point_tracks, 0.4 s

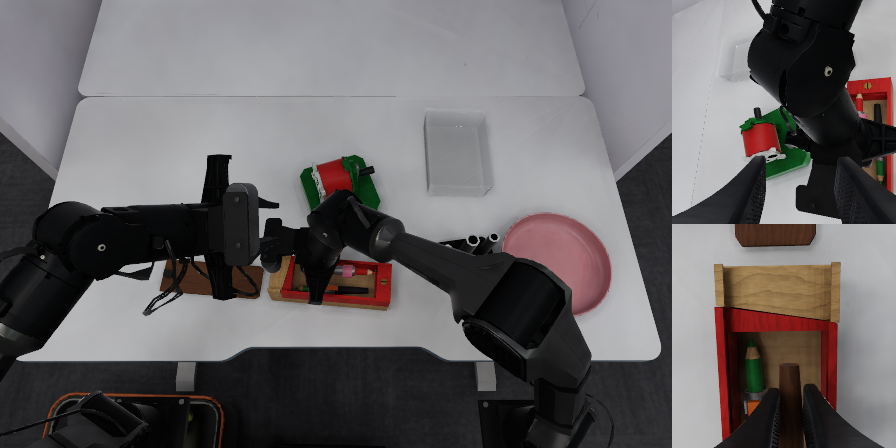R -42 76 825, -19 39 90, 8 -91 41, 12. L -86 -1 587, 62 -6 78, 2 100 7, 37. Camera 876, 0 -41 -91
0: (323.9, 243.5, 0.716)
1: (311.6, 276.0, 0.818)
2: (313.3, 258.7, 0.831)
10: (184.8, 230.8, 0.493)
11: (268.6, 246.0, 0.589)
12: (267.4, 200.9, 0.585)

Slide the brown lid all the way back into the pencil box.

0: (321.7, 248.1, 0.737)
1: (310.2, 275.8, 0.841)
2: (311.4, 265.3, 0.849)
10: (184.9, 230.7, 0.493)
11: (268.6, 246.6, 0.589)
12: (267.3, 200.4, 0.585)
